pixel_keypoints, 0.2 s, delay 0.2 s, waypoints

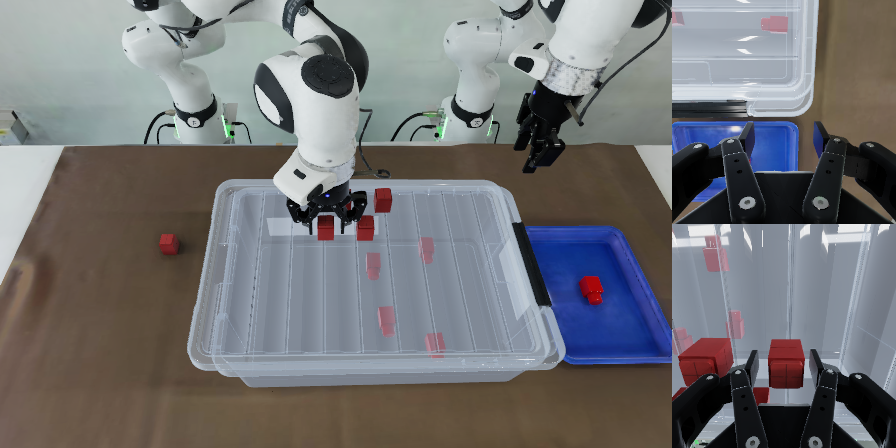R -18 7 846, -2 58 82, -100 1 -4, 56. L 350 -123 825, -2 59 80, -2 -80 59, 56. Camera 886, 3 -59 -80

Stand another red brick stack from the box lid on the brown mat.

R489445505508506502471507503 L714324499683382497693423502
